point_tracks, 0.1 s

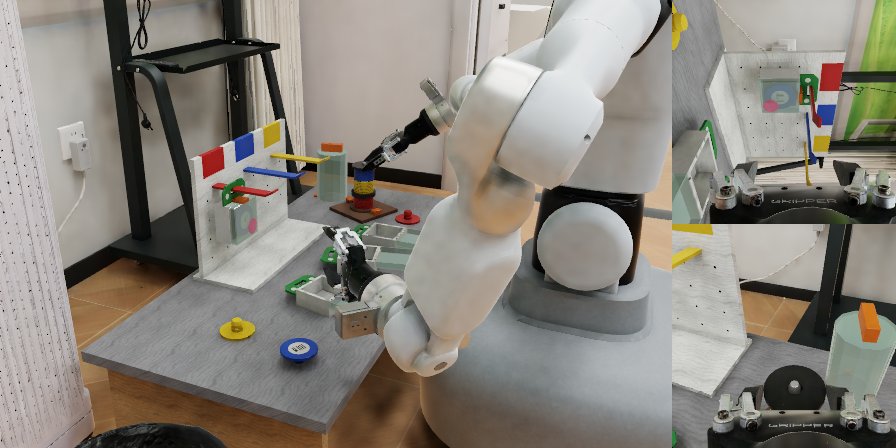R 71 -145 1619, -81 50 29, 9 -39 92, 60. L -18 42 1113, -44 -33 83, -1 -93 -37, 73. Camera 877, 0 -92 -38
0: (407.5, 137.1, 1.585)
1: (364.8, 169.2, 1.583)
2: (366.3, 159.1, 1.656)
10: (359.7, 278.3, 1.013)
11: (325.1, 223.4, 1.096)
12: (325.8, 274.8, 1.131)

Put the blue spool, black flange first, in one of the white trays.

0: (407.8, 126.2, 1.574)
1: (364.8, 157.4, 1.579)
2: (366.1, 149.5, 1.639)
10: (372.5, 262.6, 1.041)
11: (336.0, 212.9, 1.125)
12: (339.0, 262.9, 1.158)
